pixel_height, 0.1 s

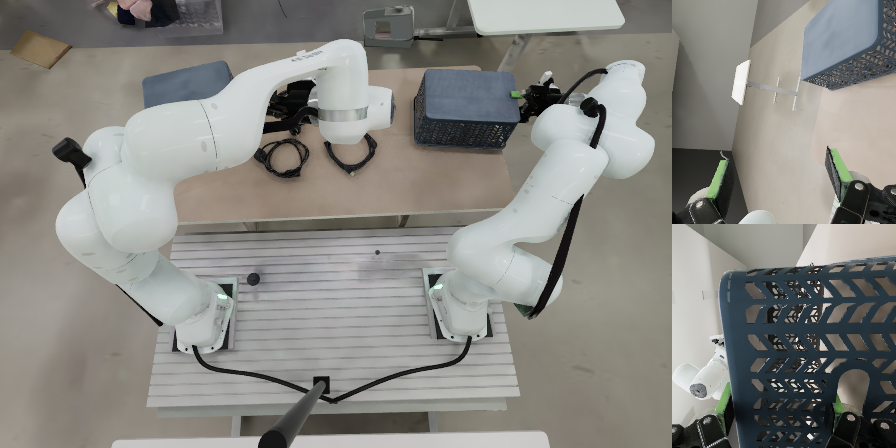R 527 875 758, -100 0 8, 0 100 0, 73. L -214 655 572, -93 26 27, 34 89 30, 82. Camera 988, -2 93 37, 100 2 0

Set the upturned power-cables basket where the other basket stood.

R505106107500499500460 L253108327499498494500
